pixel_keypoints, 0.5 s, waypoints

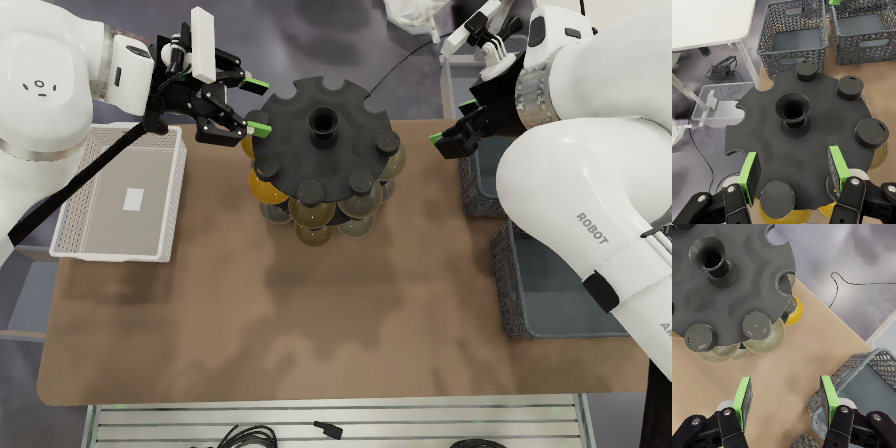R 168 -142 621, -34 -4 94, 68 -70 22, 65. L -109 -172 636, 80 10 58, 10 95 -30, 64. Camera 862, 0 -32 -95

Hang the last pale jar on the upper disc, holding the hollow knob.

R675328499596383499632327499 L335287480420362481417284484
